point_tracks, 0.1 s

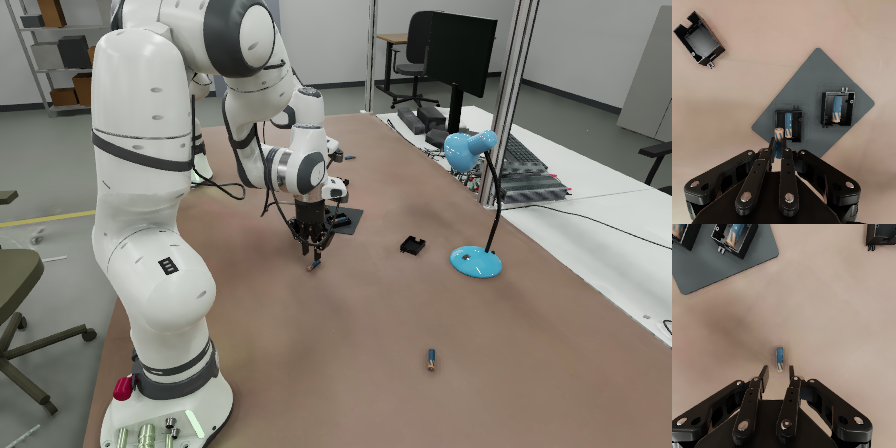R -66 78 1088, 0 85 52, 83 29 -47, 36. L -85 -92 1356, -1 85 53, 43 48 -77, 13. Camera 694, 0 -85 -53
0: (310.2, 214.7, 1.026)
1: (303.4, 249.5, 1.102)
2: (320.1, 256.3, 1.075)
10: (309.9, 164.0, 1.293)
11: (312.8, 199.0, 1.344)
12: (309.1, 194.9, 1.369)

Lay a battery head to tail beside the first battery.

0: (310.3, 214.7, 1.025)
1: (303.5, 249.6, 1.101)
2: (320.1, 256.4, 1.075)
10: (310.6, 164.3, 1.293)
11: (312.7, 198.5, 1.349)
12: (310.5, 196.0, 1.364)
